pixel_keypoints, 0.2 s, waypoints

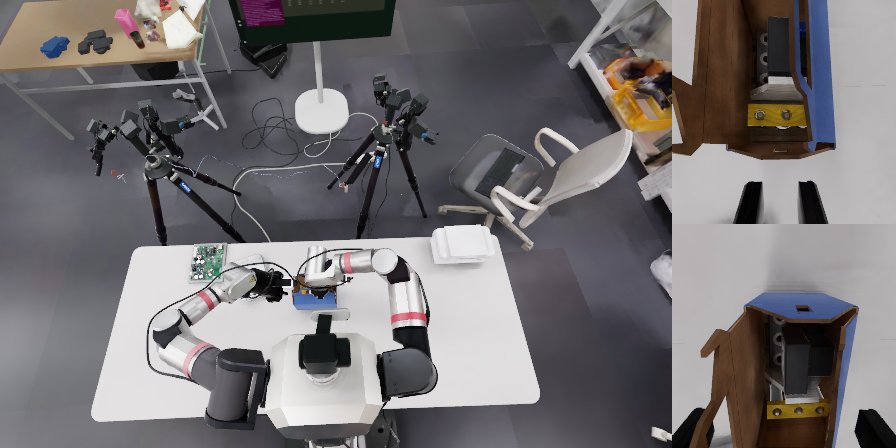R -64 242 1258, 2 42 91, 0 91 -42, 88. L -209 266 1277, 51 35 78, 1 91 -42, 19. Camera 1442, -1 -42 -91

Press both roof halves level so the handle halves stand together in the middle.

R483581511485578506485610514 L428589500448603502449593498
